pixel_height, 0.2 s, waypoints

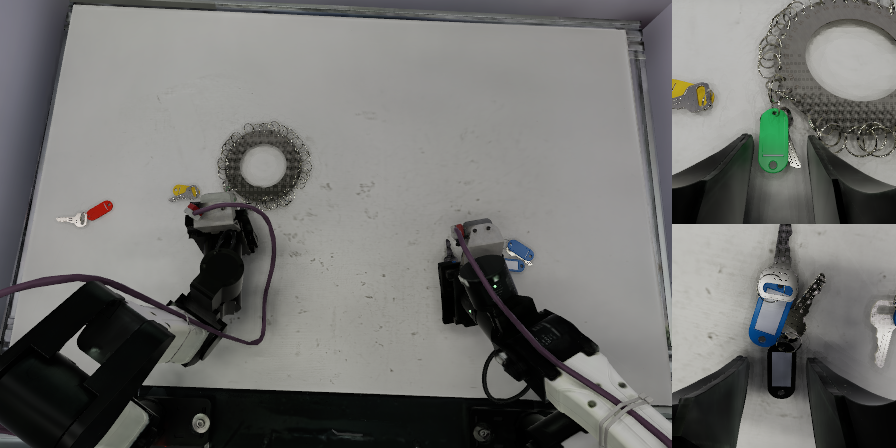R 214 749 53, -8 87 48, 98 0 17, 42. L -183 748 196, -10 30 95, 99 0 11, 42. Camera 767, 1 97 22, 100 -1 0

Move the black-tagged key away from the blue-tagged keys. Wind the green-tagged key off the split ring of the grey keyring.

R460295011497501500496 L229211016499500500495
